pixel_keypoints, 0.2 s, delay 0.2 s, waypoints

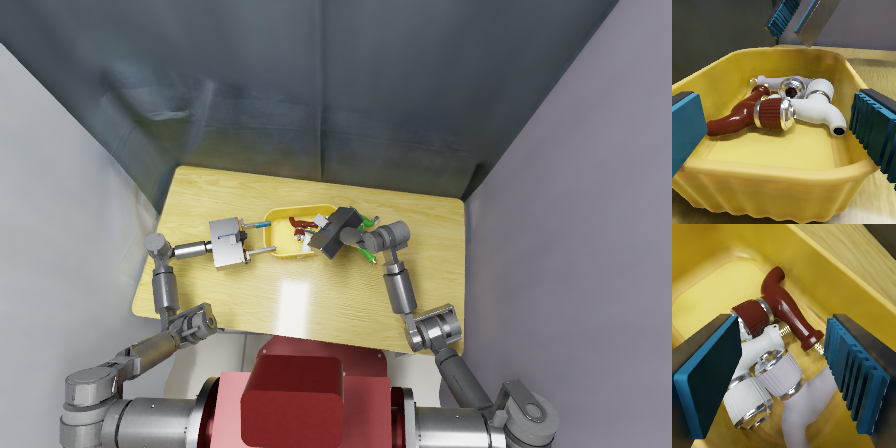R -62 8 1106, -49 -11 86, 63 -74 26, 42. L -201 37 1123, 96 -17 22, 25 89 -38, 74. Camera 1124, 1 -39 -92

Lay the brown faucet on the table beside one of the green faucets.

R486507510461512510476485509 L393530501437542504431500503
